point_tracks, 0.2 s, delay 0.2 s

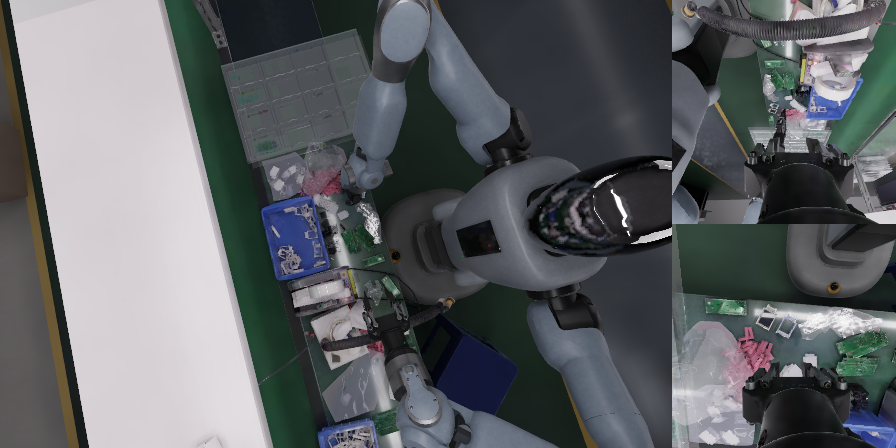R 30 -87 1161, -16 18 97, 36 93 -11, 34. L 92 160 818, -20 -58 79, -96 27 -4, 45. Camera 1200, 0 -13 -99
0: (352.3, 188.0, 1.045)
1: (342.1, 190.5, 1.164)
2: (347.9, 205.3, 1.158)
10: (391.5, 334.3, 0.723)
11: (361.8, 295.7, 0.816)
12: (388.2, 288.0, 0.819)

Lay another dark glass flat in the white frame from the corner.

0: (332.5, 207.4, 1.034)
1: (324.4, 209.7, 1.154)
2: (334.5, 222.4, 1.149)
10: (391.5, 334.2, 0.723)
11: (361.8, 295.7, 0.816)
12: (388.1, 288.0, 0.819)
